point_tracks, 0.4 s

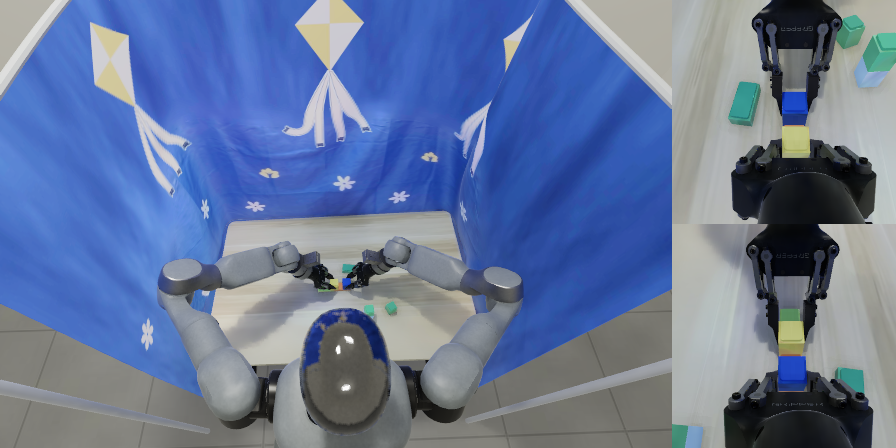R 41 231 1450, -57 46 68, -6 -85 53, 31. L -6 232 1446, 56 41 72, 6 85 -53, 31. Camera 1384, 1 -53 -85
0: (366.1, 272.1, 1.368)
1: (347.2, 290.0, 1.437)
2: (346.2, 277.7, 1.464)
10: (315.6, 274.4, 1.360)
11: (334.7, 290.4, 1.432)
12: (334.0, 278.0, 1.459)

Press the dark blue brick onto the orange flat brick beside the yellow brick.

0: (366.1, 272.1, 1.368)
1: (347.5, 292.6, 1.430)
2: (346.1, 275.0, 1.469)
10: (315.4, 274.1, 1.359)
11: (334.6, 292.9, 1.426)
12: (333.7, 275.2, 1.464)
